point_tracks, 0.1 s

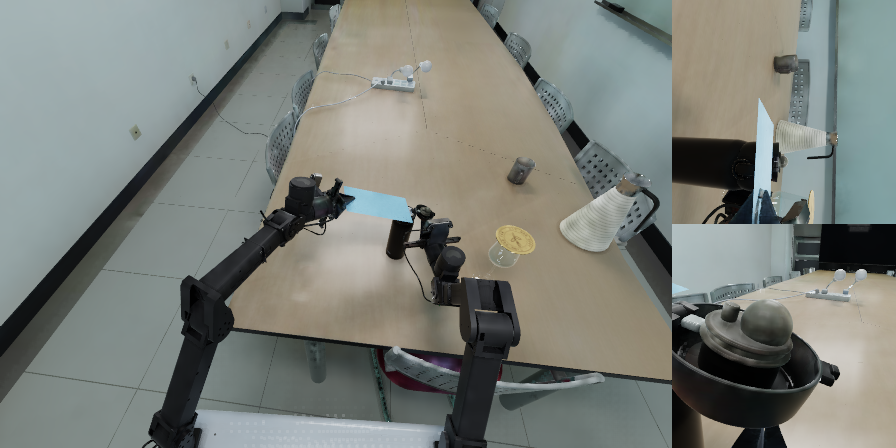R 278 -4 947, -14 -79 59, 99 -10 10, 0. L 43 -71 854, 77 -26 59, 31 -64 -70, 1. Camera 860, 1 -66 -75
0: (436.8, 255.1, 0.876)
1: (421.0, 222.9, 0.946)
2: (427.0, 222.3, 0.948)
10: (317.1, 208.7, 0.784)
11: (352.3, 196.5, 0.847)
12: (349.7, 201.7, 0.861)

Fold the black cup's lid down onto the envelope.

0: (444.5, 248.6, 0.854)
1: (424.6, 217.9, 0.927)
2: (430.7, 216.9, 0.930)
10: (317.1, 208.8, 0.784)
11: (352.2, 196.6, 0.847)
12: (349.8, 201.5, 0.861)
